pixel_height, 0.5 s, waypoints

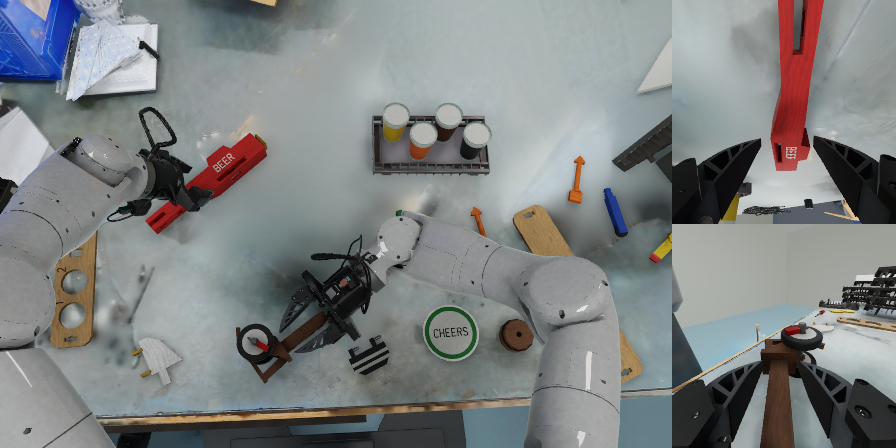R -70 984 148, -75 27 -60, -63 1 78, 44. L -265 962 438, 36 87 34, -70 0 72, 74. Camera 1026, 0 94 34, 100 0 0

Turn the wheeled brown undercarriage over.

R295338038500500500499 L197181065500500500501
